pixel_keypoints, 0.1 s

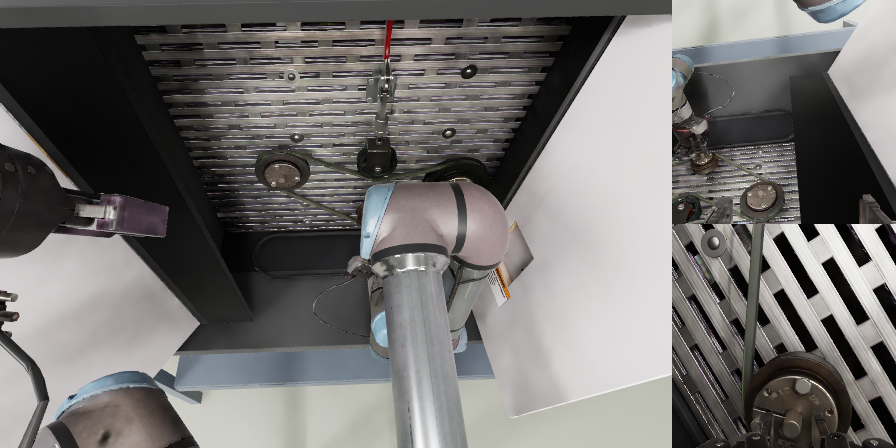R 106 13 964, -3 -70 72, 50 -63 -59, 30. L -221 -2 363, 4 10 99, -100 -7 4, 88. Camera 939, 0 -57 -82

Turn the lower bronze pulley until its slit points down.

R544558502534513499543498504
